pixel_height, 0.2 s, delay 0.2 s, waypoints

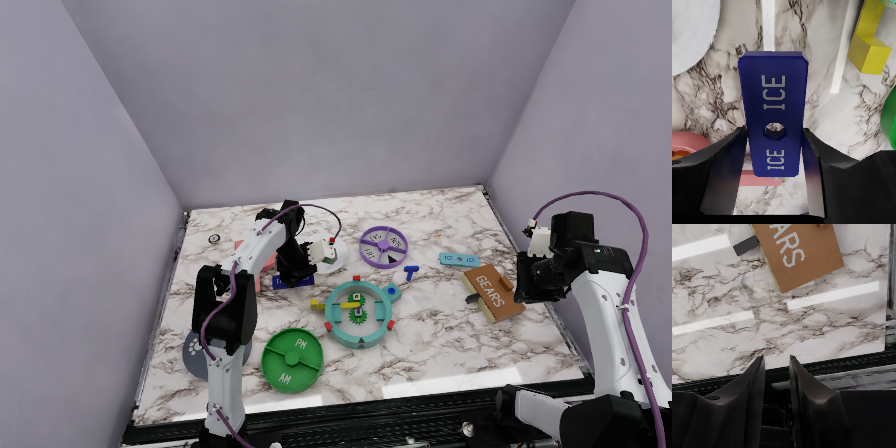R 414 678 360, 4 91 41, 100 0 -8, 20. L -137 804 490, 24 97 2, 16 -2 -99, 44. Camera 882, -2 76 65, 100 2 0

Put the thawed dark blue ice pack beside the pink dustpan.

R523295203500500500501 L290282030502504498487
